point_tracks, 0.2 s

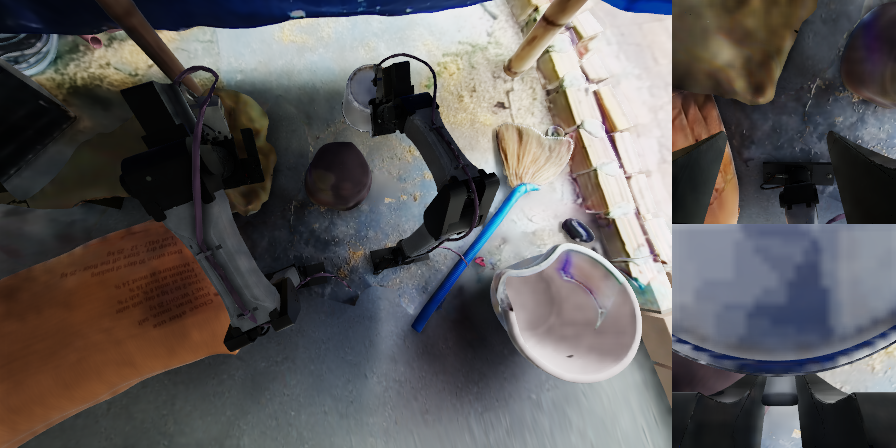R 133 -311 708, -15 -37 92, 98 -19 8, 22. L -223 -109 481, -16 -35 92, 98 -20 10, 87. Camera 784, 6 -14 -99
0: (390.0, 129.0, 0.598)
1: (370.2, 131.2, 0.707)
2: (382.3, 129.2, 0.710)
10: (218.4, 185.1, 0.370)
11: (260.8, 171.5, 0.486)
12: (212.3, 179.8, 0.476)

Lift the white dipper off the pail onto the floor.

0: (386.7, 129.8, 0.648)
1: (372.5, 131.3, 0.758)
2: (378.0, 130.6, 0.759)
